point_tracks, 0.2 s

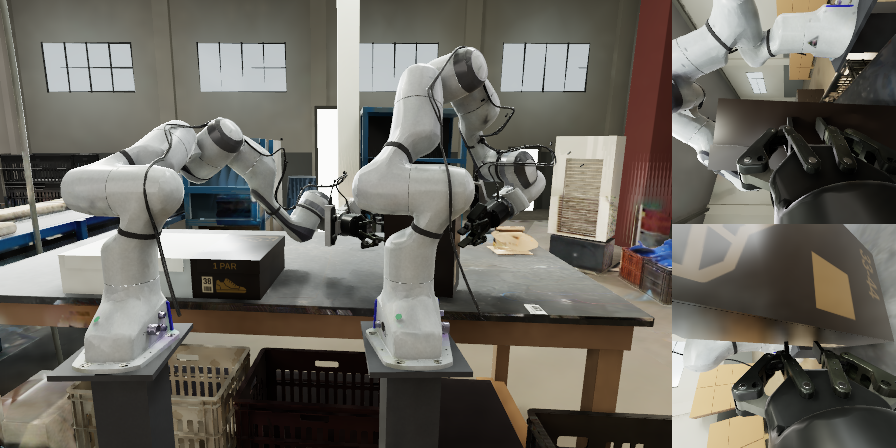R 360 40 1181, -78 51 -36, 21 76 61, 44. L 146 23 1259, 65 14 -75, 2 98 19, 44. Camera 437, 0 -98 -19
0: (489.9, 216.8, 1.224)
1: (462.2, 229.5, 1.161)
2: (462.7, 246.1, 1.200)
10: (357.0, 226.1, 1.349)
11: (384.0, 241.9, 1.266)
12: (384.1, 221.2, 1.253)

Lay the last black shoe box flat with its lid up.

0: (477.3, 203.6, 1.222)
1: (447.5, 215.4, 1.164)
2: (448.1, 231.9, 1.205)
10: (365.9, 214.5, 1.324)
11: (393.8, 230.5, 1.241)
12: (393.6, 209.5, 1.226)
